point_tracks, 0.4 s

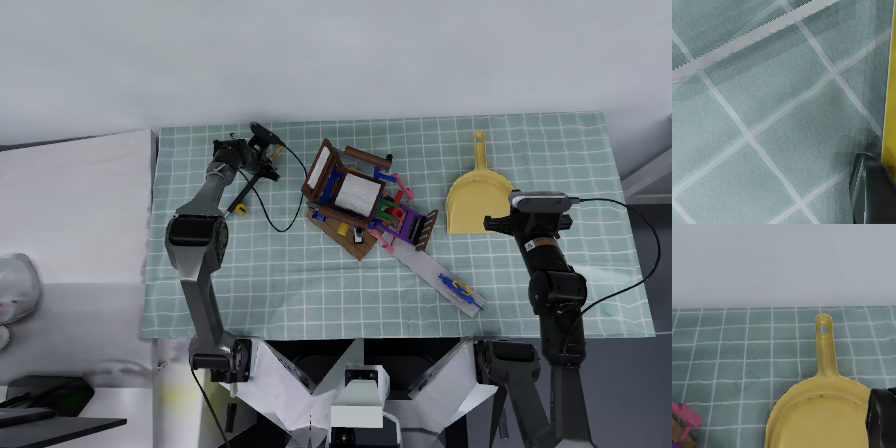R 340 -52 793, 3 -68 73, 100 -2 -6, 0. L -195 -158 1159, 17 1 99, 81 58 -14, 6. Camera 1062, -6 -30 -95
0: (536.6, 241.8, 0.705)
1: (510.8, 196.8, 0.793)
2: (521.7, 196.6, 0.792)
10: (249.4, 159.8, 1.041)
11: (269.2, 169.5, 1.157)
12: (261.7, 164.2, 1.161)

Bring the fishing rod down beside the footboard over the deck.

0: (536.6, 241.8, 0.704)
1: (510.9, 196.8, 0.793)
2: (521.7, 196.6, 0.792)
10: (250.1, 159.6, 1.040)
11: (269.0, 168.6, 1.157)
12: (263.3, 164.5, 1.160)
